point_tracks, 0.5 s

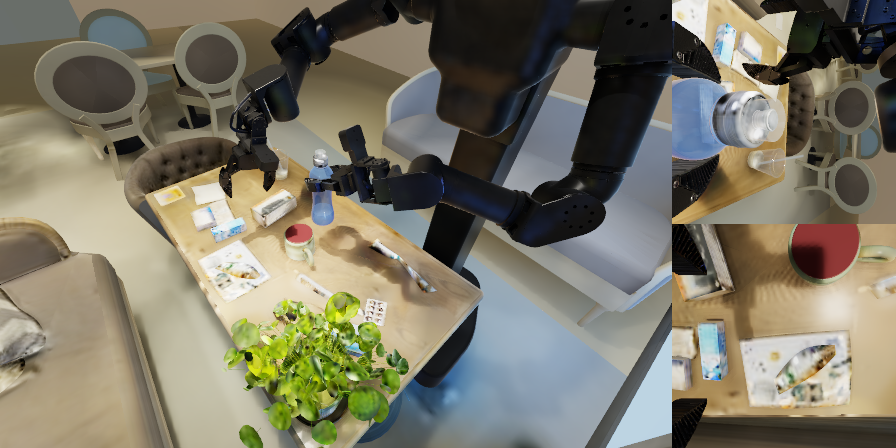R -268 -88 876, -23 74 63, -79 24 -56, 105. L -51 -134 820, -65 -17 74, 71 -49 51, 67. Camera 752, 0 -72 -69
0: (249.6, 160.6, 0.800)
1: (267.1, 191.7, 0.911)
2: (227.4, 199.1, 0.841)
10: (346.4, 179.4, 0.730)
11: (329.1, 171.1, 0.842)
12: (306.4, 183.5, 0.798)

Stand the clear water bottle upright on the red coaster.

0: (231.0, 152.6, 0.803)
1: (247.0, 185.7, 0.913)
2: (205.7, 189.5, 0.836)
10: (324.2, 184.2, 0.734)
11: (301.8, 178.7, 0.833)
12: (287.1, 188.4, 0.798)
